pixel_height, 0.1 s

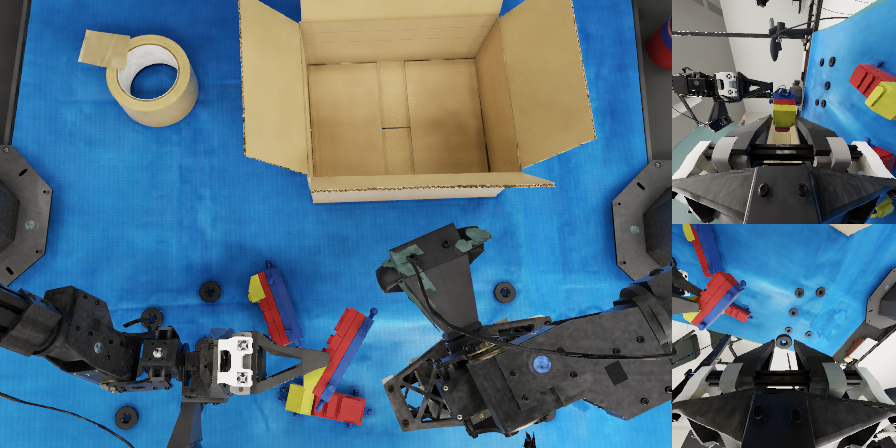R 138 595 -13, 10 99 3, 92 -10 38, 27. L -3 641 -7, 100 0 0, 0 100 -2, 31. Camera 789, 2 98 21, 100 -2 0

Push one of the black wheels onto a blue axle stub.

R393381211497499503489 L318362148500500500486
